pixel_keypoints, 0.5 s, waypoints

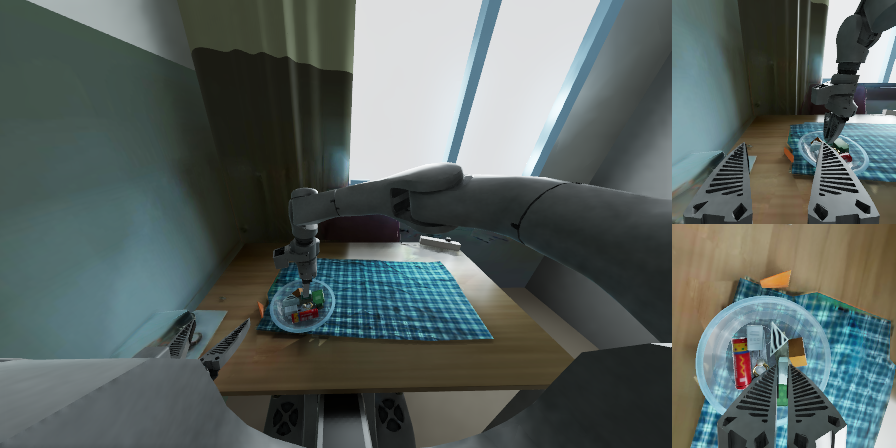R -111 250 694, -7 85 52, -22 -53 82, 15. L -277 241 452, -3 -23 97, 100 -1 2, 118. Base. Camera 587, 1 -89 -45

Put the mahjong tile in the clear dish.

R469566500470609493469594507 L347725500
